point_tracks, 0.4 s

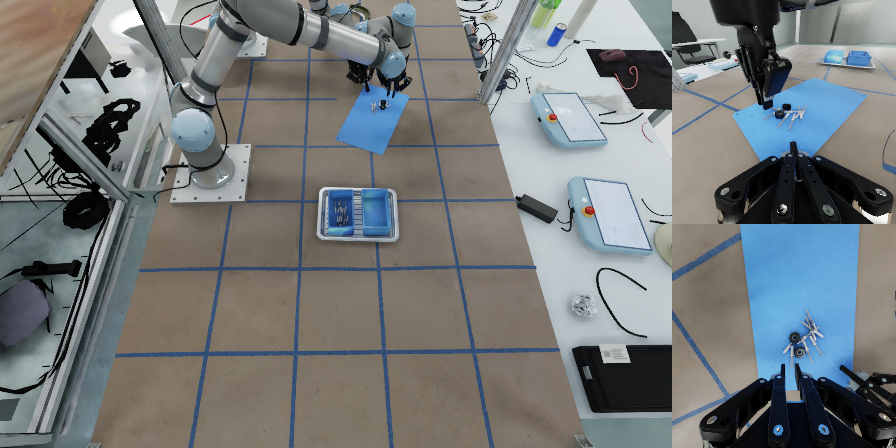R 215 -508 1357, 0 47 88, -90 -39 21, 18. L 127 -547 1410, 36 92 13, -90 38 -21, 0. Camera 993, 0 -48 -88
0: (395.9, 66.5, 1.251)
1: (395.9, 95.0, 1.353)
2: (386.7, 91.9, 1.361)
10: (356.9, 59.5, 1.395)
11: (365.2, 89.5, 1.408)
12: (369.5, 88.0, 1.412)

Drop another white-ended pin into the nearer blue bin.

0: (394.9, 65.7, 1.258)
1: (394.9, 94.1, 1.360)
2: (385.9, 91.1, 1.368)
10: (356.8, 59.5, 1.395)
11: (365.1, 89.5, 1.408)
12: (369.5, 88.0, 1.412)
